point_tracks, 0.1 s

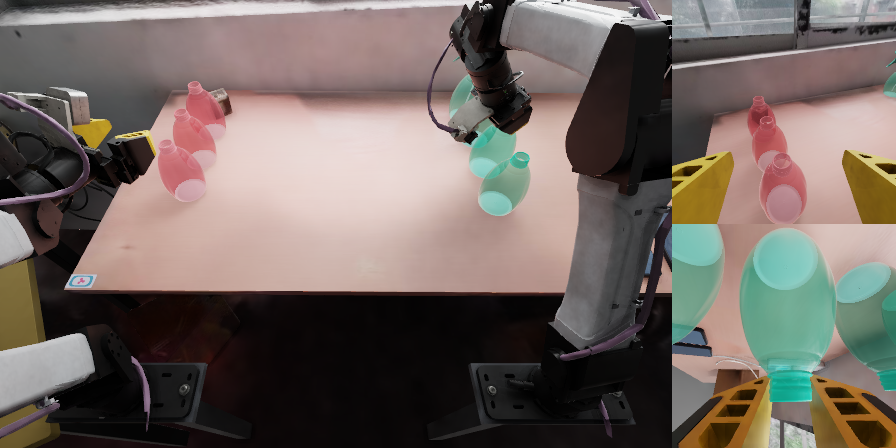R 334 -201 645, 58 29 76, -34 -76 55, 24. L -337 -146 528, 35 -68 65, 94 27 -22, 79. Camera 545, -1 -59 -81
0: (494.4, 82.7, 0.554)
1: (515.2, 127.6, 0.633)
2: (501.0, 114.0, 0.657)
10: (57.0, 176.8, 0.450)
11: (149.5, 139.1, 0.517)
12: (99.7, 126.0, 0.539)

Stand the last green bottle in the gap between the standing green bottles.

0: (491.2, 89.0, 0.564)
1: (510.9, 131.3, 0.645)
2: (498.7, 119.2, 0.666)
10: (55.7, 175.9, 0.449)
11: (148.4, 137.6, 0.515)
12: (97.3, 124.2, 0.536)
